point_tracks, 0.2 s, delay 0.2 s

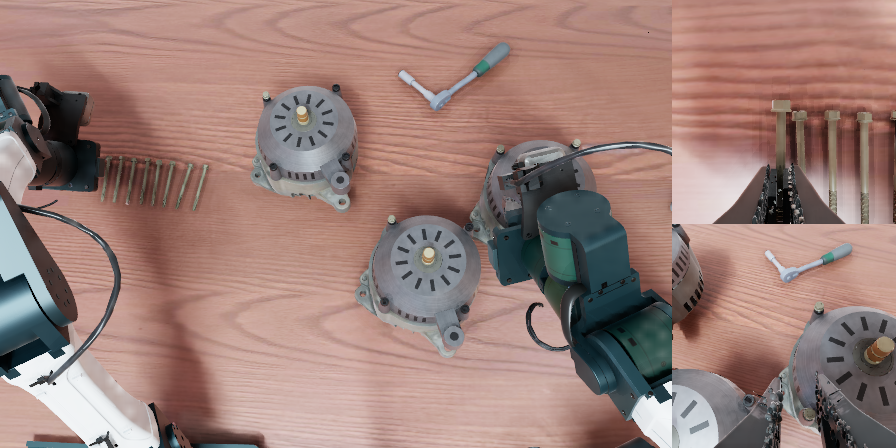R 194 -21 759, -15 -52 84, 97 -24 2, 18. L -352 -82 996, 9 -5 99, 99 9 -9, 3. Camera 921, -7 -35 -93
0: (563.2, 267.9, 0.658)
1: (499.4, 208.4, 0.759)
2: (533.1, 200.0, 0.760)
10: (44.2, 163.1, 0.876)
11: (94.9, 166.9, 0.995)
12: (79.4, 165.6, 0.997)

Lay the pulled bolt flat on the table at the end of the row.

0: (562.7, 276.9, 0.668)
1: (506.4, 213.7, 0.769)
2: (540.4, 207.5, 0.769)
10: (43.5, 173.4, 0.892)
11: (92.7, 175.8, 1.011)
12: (79.3, 174.7, 1.013)
